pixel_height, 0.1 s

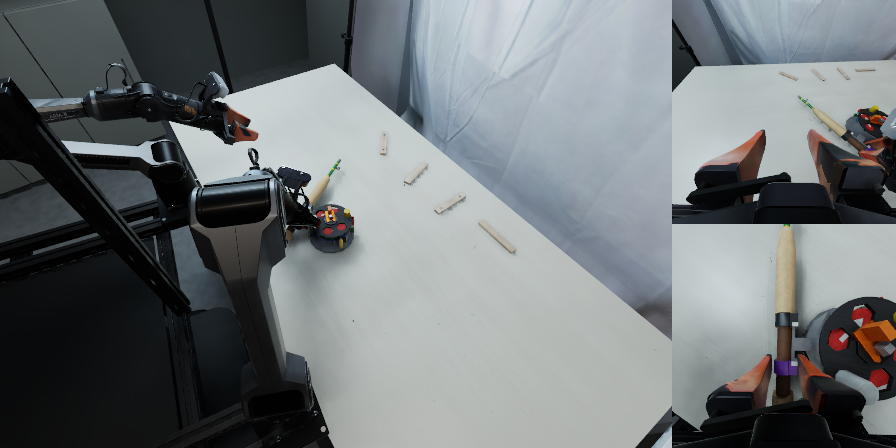R -94 648 509, 16 92 36, 90 1 -43, 28. L -214 508 689, 75 56 36, 44 -1 -90, 52. Camera 688, 1 79 61, 100 -1 0

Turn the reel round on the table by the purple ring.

R298215041500525498472 L256130168488496521485
